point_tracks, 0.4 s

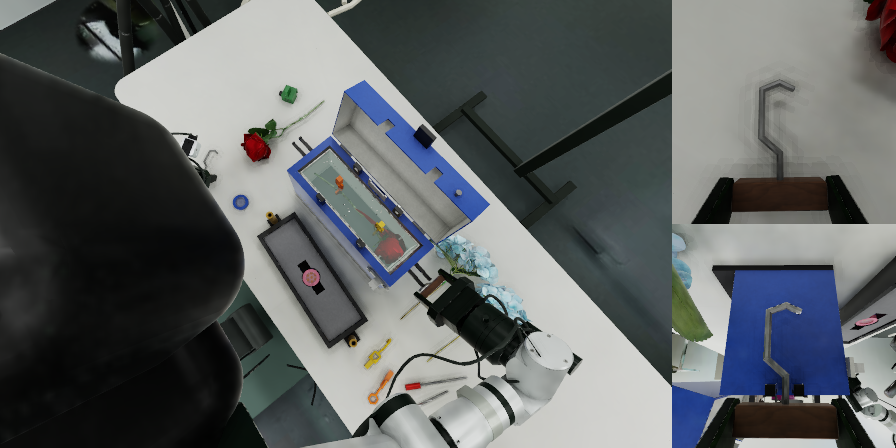R 212 136 693, -52 -44 73, -75 64 -15, 64. L -396 -144 913, 17 -25 95, 94 33 -8, 64. Camera 894, 0 -22 -98
0: (477.5, 321.7, 0.605)
1: (444.6, 272.8, 0.699)
2: (418.0, 298.1, 0.686)
10: (173.4, 179.5, 0.798)
11: (213.6, 179.5, 0.910)
12: (187.7, 170.4, 0.916)

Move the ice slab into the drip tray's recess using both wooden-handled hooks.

0: (482.2, 325.3, 0.599)
1: (446.9, 277.1, 0.692)
2: (423.4, 299.3, 0.681)
10: (172.2, 178.4, 0.793)
11: (211.2, 178.1, 0.905)
12: (188.5, 169.9, 0.910)
